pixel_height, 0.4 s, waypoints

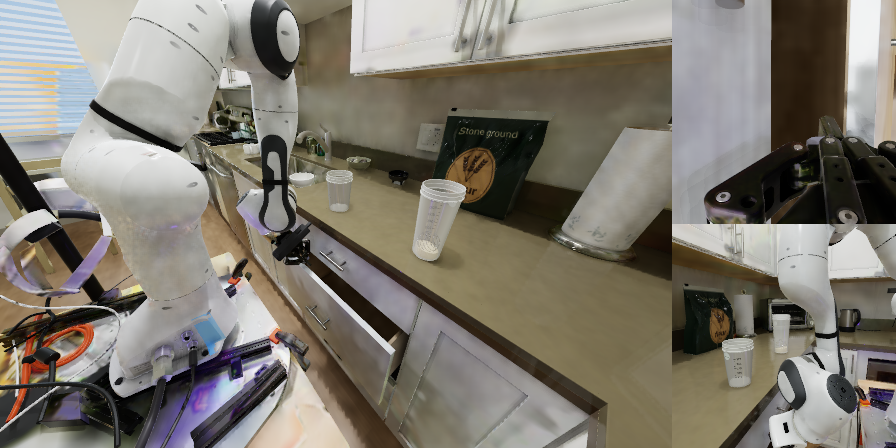R -107 553 636, 52 85 9, -67 47 -57, 0. Camera 855, 0 51 86, 100 0 0

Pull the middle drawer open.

R299271296493506509501
